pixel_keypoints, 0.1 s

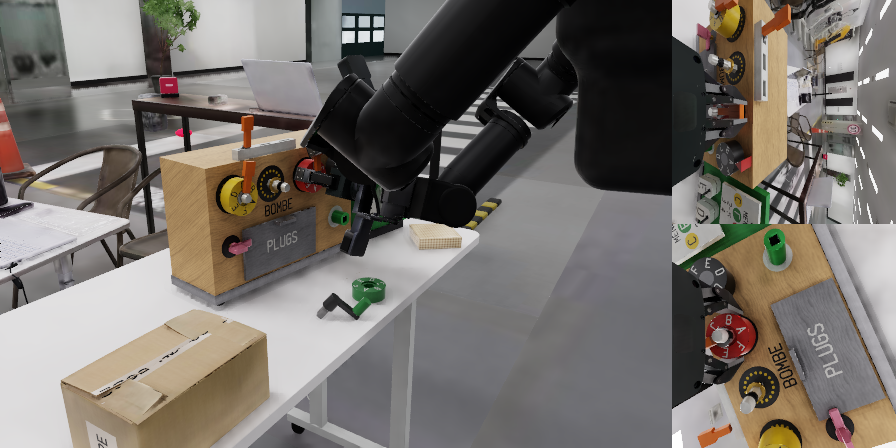R -51 -95 1130, -76 -22 61, -60 -11 -79, 66. L -35 -150 1096, -68 19 71, 66 -25 71, 22. Camera 500, 0 -94 -33

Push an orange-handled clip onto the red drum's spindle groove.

R521446500486435496463426504 L527364501489390498478394505
